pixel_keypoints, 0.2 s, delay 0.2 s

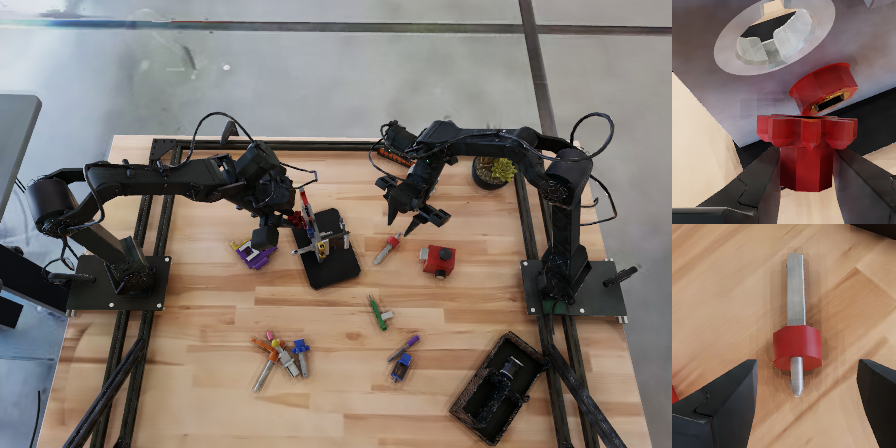R 145 6 1067, -32 79 52, -74 -55 39, 41. L -99 -10 1042, 61 36 71, -6 91 -41, 20. Camera 1030, 0 -41 -91

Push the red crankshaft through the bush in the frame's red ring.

R591437506578515503555490501 L416461500455499504457487496
